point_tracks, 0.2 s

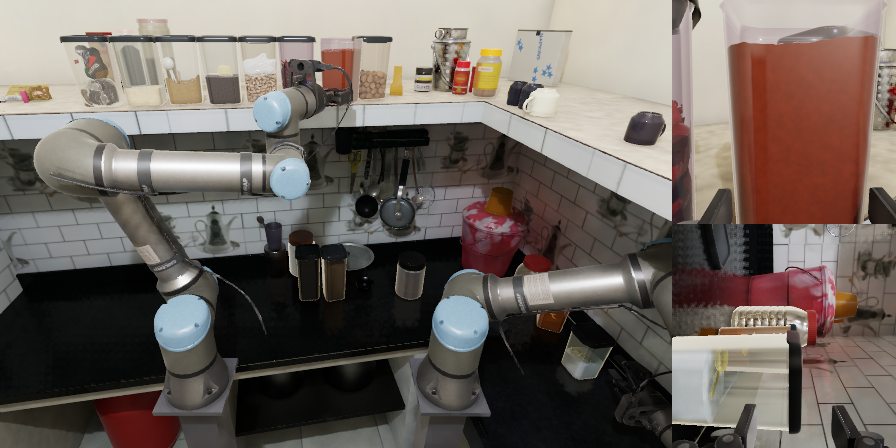R 835 422 1127, -3 -45 89, 1 -89 -45, 53. L -3 -360 1018, 44 -44 78, 90 21 -39, 88. Camera 1058, 0 -88 -47
0: (646.4, 400.2, 1.020)
1: (611.6, 374.1, 1.144)
2: (620.1, 356.4, 1.111)
10: (313.2, 98.5, 0.924)
11: (353.1, 91.7, 0.997)
12: (317.3, 88.9, 1.039)

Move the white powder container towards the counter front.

0: (663.5, 399.1, 1.009)
1: (622.8, 375.5, 1.133)
2: (630.1, 356.6, 1.104)
